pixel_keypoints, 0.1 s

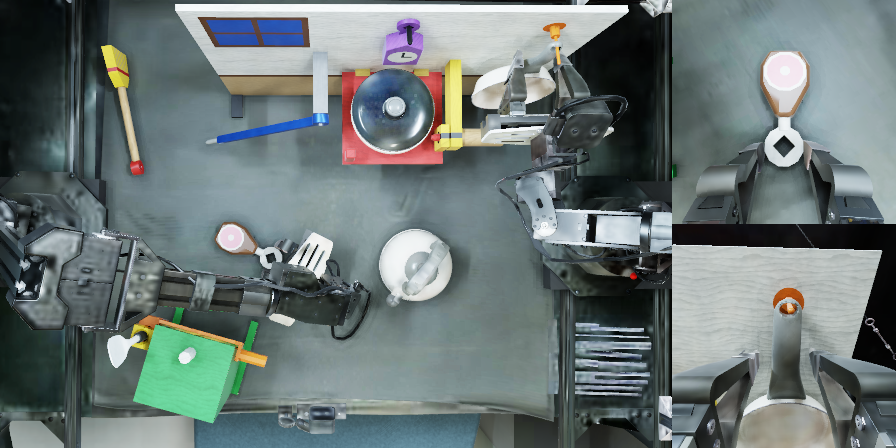R 259 -214 631, -1 -99 11, 100 -1 0, 41. L -110 60 850, -47 -21 86, 45 -89 3, 38. Camera 868, 2 -2 -100

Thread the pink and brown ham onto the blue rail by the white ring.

R705391499674256499725255499 L465583497443536497432568497
